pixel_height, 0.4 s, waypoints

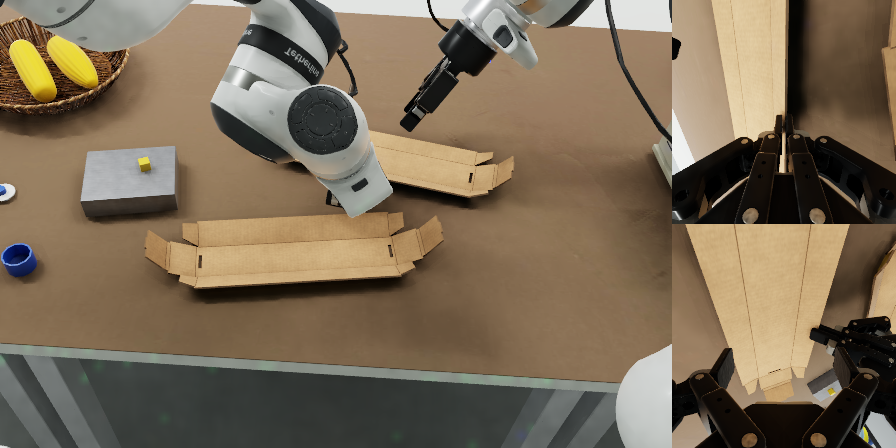R 134 648 788, -57 78 -26, -19 -43 -88, 87. L 49 696 726, 14 79 60, -19 62 -76, 6. Camera 721, 3 75 66, 100 -4 0

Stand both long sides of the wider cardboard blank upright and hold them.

R406121073500500500501 L348170023500500499515
